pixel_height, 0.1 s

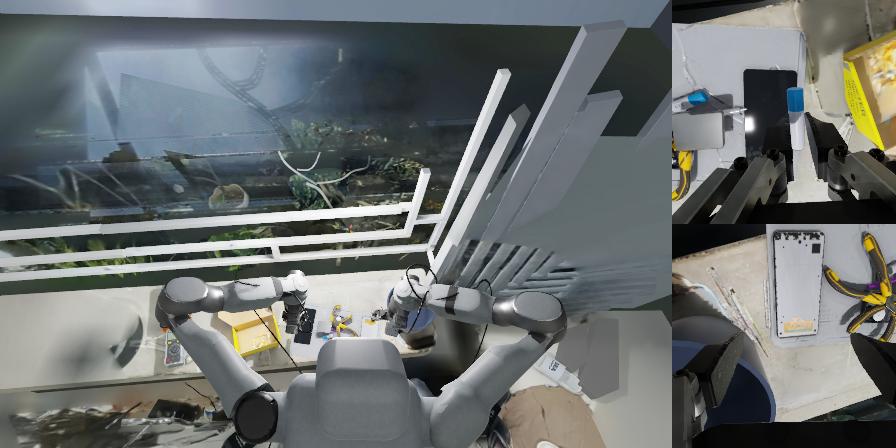R 182 1316 436, -18 98 6, -97 -19 14, 82. L -148 1363 438, -6 100 -6, -100 -6 4, 12. Camera 1470, 0 83 56, 100 -1 0

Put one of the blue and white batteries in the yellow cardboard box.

R375327138506482496507 L287327106496486497488
